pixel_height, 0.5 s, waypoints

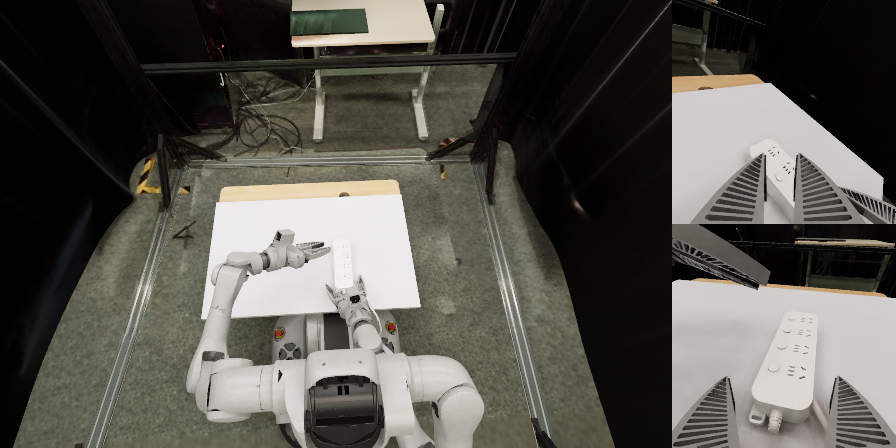R 20 1267 480, -22 54 81, 96 -1 27, 118. L -52 1179 584, 77 47 43, 62 -41 -67, 34. Camera 1294, -1 87 50, 100 1 0

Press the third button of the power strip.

R344283091500500500502 L310245146500501499586
